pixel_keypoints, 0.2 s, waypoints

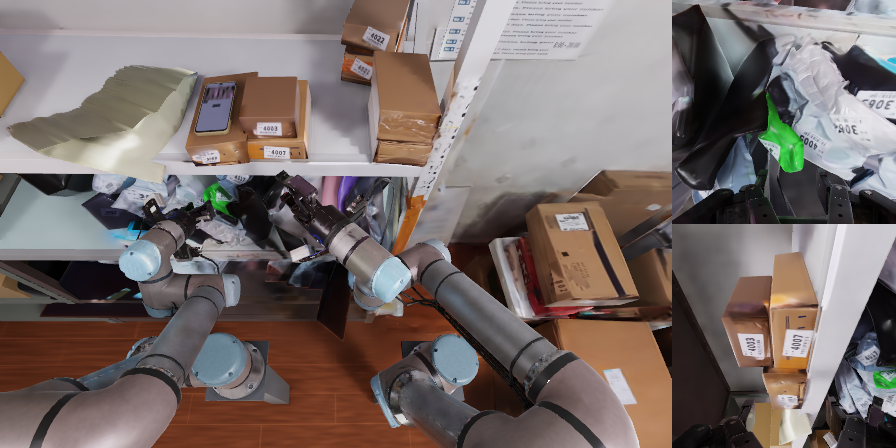R -113 -79 737, -72 -61 34, -2 51 86, 70. L -392 -54 1001, 7 -45 89, -99 9 12, 50. Camera 1186, 2 -49 -87

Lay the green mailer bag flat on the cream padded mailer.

R486495500444424500449462500 L351499508358473506380469506
